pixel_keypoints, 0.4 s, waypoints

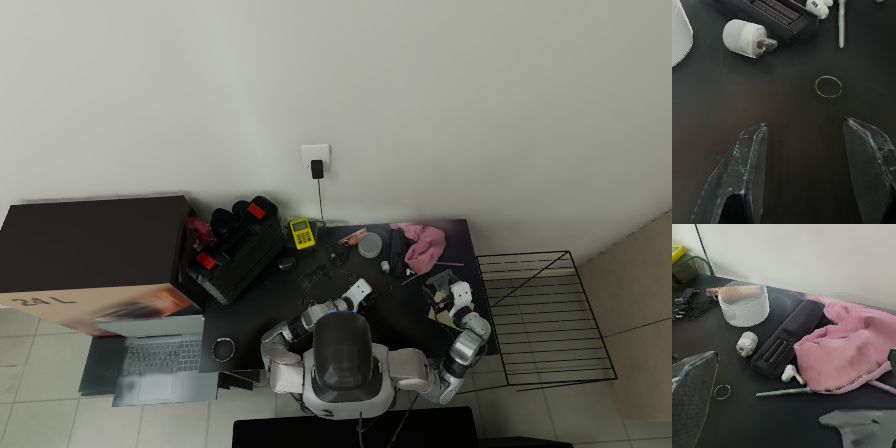R 292 167 1055, -42 -64 64, 90 -37 23, 82. L 113 213 1169, 72 -25 65, 60 70 -39, 35. Camera 1178, -2 -46 -89

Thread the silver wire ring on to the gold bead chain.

R627636500 L514617504545604504536587500
